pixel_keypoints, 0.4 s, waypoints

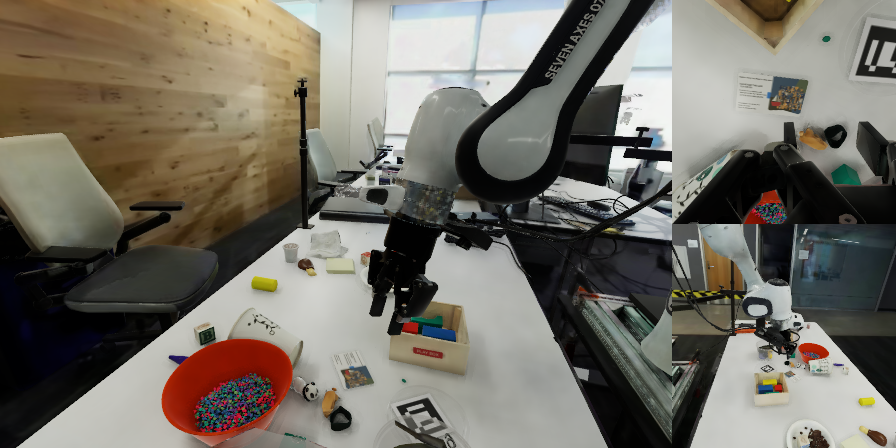R 78 150 511, -24 95 20, 42 29 -86, 50. Camera 430, 1 -94 -33

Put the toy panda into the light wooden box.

R538588405504661454498711425
